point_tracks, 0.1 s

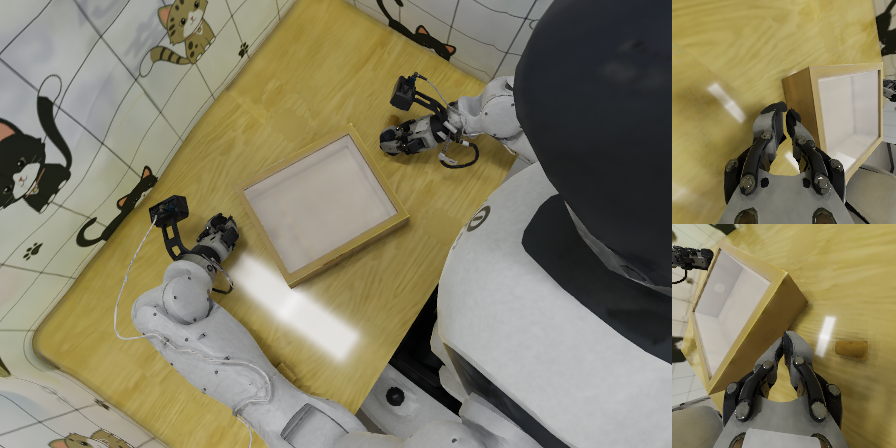R 98 -159 1039, -85 21 49, 22 -69 69, 0. L -207 -1 989, 20 -54 82, 82 -36 -44, 0. Camera 1023, 0 -23 -97
0: (439.3, 128.3, 0.981)
1: (383.0, 149.2, 1.032)
2: (384.6, 143.5, 1.046)
10: (204.1, 260.5, 0.891)
11: (233.4, 221.7, 0.984)
12: (226.0, 225.4, 0.993)

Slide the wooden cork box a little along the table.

0: (432.4, 133.1, 0.989)
1: (376.9, 153.6, 1.040)
2: (378.4, 148.0, 1.054)
10: (212.8, 257.5, 0.904)
11: (241.0, 219.6, 0.998)
12: (233.6, 223.3, 1.007)
